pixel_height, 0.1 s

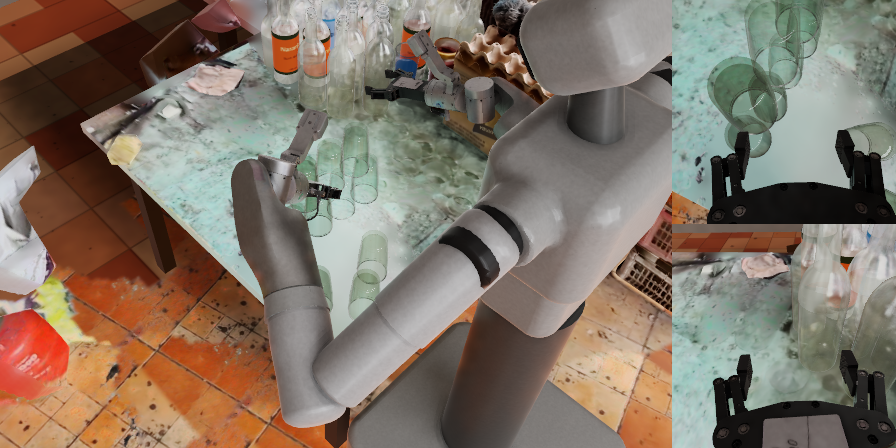R 117 980 1247, -76 28 59, 62 2 79, 70. L -25 945 887, 25 71 66, 94 0 -35, 69. Camera 1176, 1 76 64, 100 -2 0

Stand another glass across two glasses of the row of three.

L328200211500504500501
